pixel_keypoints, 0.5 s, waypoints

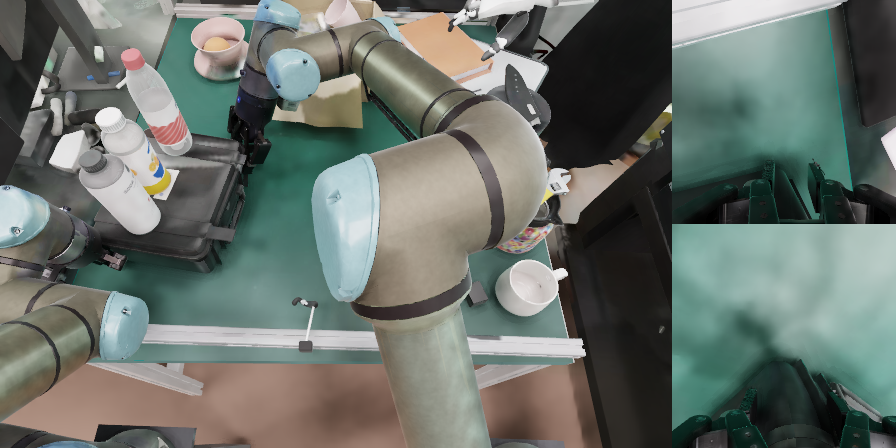R -205 -135 870, -35 71 61, 54 69 -49, 60. L -442 62 772, -17 23 96, -92 -38 -7, 30. Camera 771, 0 -47 -88

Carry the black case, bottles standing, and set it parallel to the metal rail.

R416334495397393494411423497 L244528498260539498283551498
